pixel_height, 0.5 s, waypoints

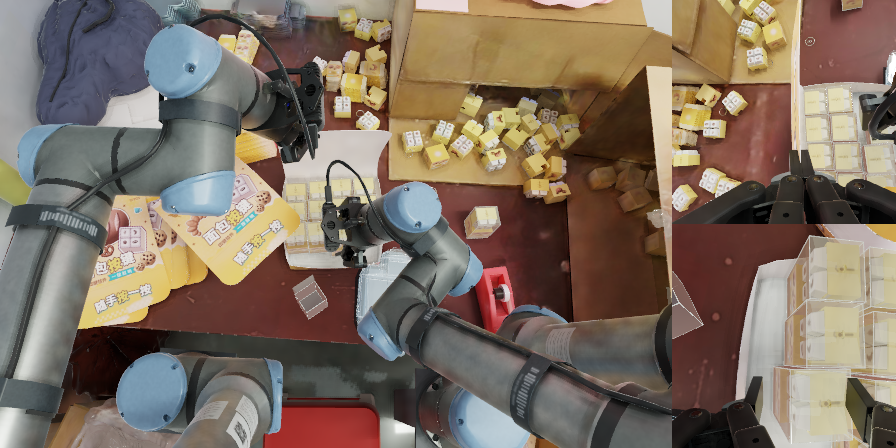R 17 872 301, -35 92 15, -9 -19 98, 58. L -35 628 403, 41 87 28, 5 28 -96, 1. Camera 968, 1 93 36, 100 -1 0

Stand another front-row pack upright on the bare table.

R341235095479500498499 L312134340500500500499
